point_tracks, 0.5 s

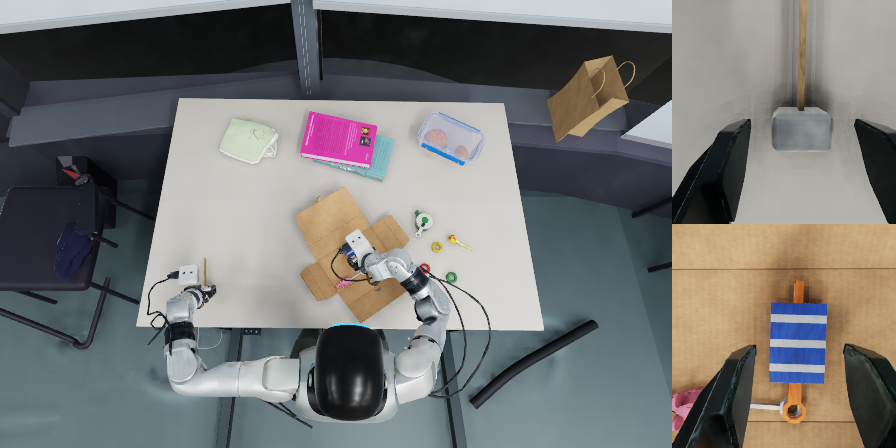R 61 93 1057, -29 -9 95, 84 -49 21, 45. L -388 193 1037, -5 -7 100, 99 -12 4, 58. Camera 1079, 1 -33 -94
0: (372.0, 263.0, 0.942)
1: (347.3, 260.8, 1.050)
2: (365.5, 249.6, 1.064)
10: (188.4, 301.7, 0.917)
11: (216.8, 288.4, 1.038)
12: (190.1, 291.7, 1.035)

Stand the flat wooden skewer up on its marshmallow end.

0: (372.0, 263.0, 0.942)
1: (347.4, 260.7, 1.050)
2: (365.3, 249.6, 1.064)
10: (188.2, 301.4, 0.916)
11: (210.8, 288.6, 1.037)
12: (195.6, 290.4, 1.035)
